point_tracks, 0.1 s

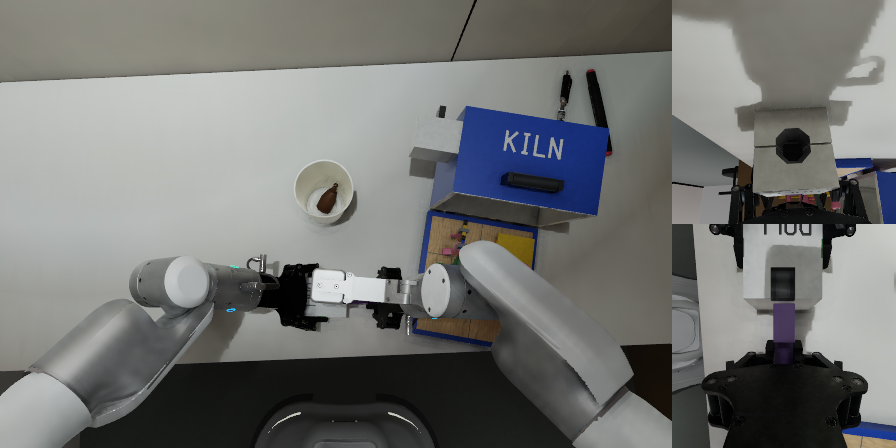R 61 116 821, -34 16 93, 3 -98 18, 15. L -28 112 808, 65 17 74, 4 -98 19, 58. Camera 866, -1 -19 -98
0: (411.5, 296.7, 0.709)
1: (374.9, 310.7, 0.818)
2: (375.4, 287.6, 0.824)
10: (257.9, 291.4, 0.719)
11: (318.6, 272.0, 0.816)
12: (316.5, 323.4, 0.801)

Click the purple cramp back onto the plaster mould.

0: (408.3, 298.1, 0.709)
1: (371.6, 306.8, 0.819)
2: (372.0, 293.7, 0.822)
10: (257.9, 291.6, 0.719)
11: (318.4, 276.2, 0.815)
12: (316.6, 319.1, 0.802)
